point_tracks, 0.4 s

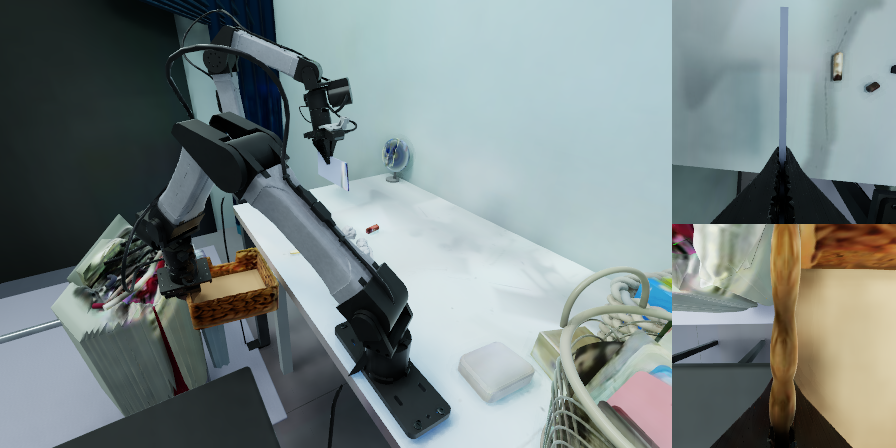R -338 172 776, -15 73 67, 89 -20 41, 4. L -22 -189 990, 18 96 22, -83 27 -49, 4. Camera 437, 0 -87 -48
0: (182.0, 264.7, 0.695)
1: (184.8, 299.5, 0.771)
2: (196.0, 296.4, 0.781)
10: (320.7, 118.8, 0.963)
11: (325.1, 161.1, 0.984)
12: (331.8, 159.7, 0.995)

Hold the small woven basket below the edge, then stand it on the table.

0: (182.4, 255.1, 0.714)
1: (186.6, 287.8, 0.794)
2: (195.4, 285.1, 0.803)
10: (320.7, 118.7, 0.963)
11: (325.7, 160.9, 0.984)
12: (331.4, 159.7, 0.995)
